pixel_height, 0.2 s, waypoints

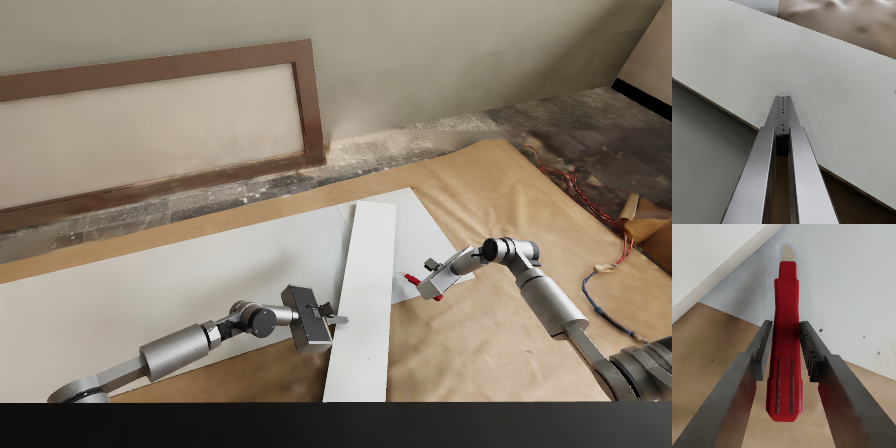R 252 816 485, -23 93 29, 78 -1 63, 22. L 17 824 381, 69 67 26, 35 0 -93, 0. Base. Camera 865, 0 75 66, 100 0 0

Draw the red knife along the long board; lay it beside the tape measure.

R419285047500500500478 L343322037500500500500 B500500500
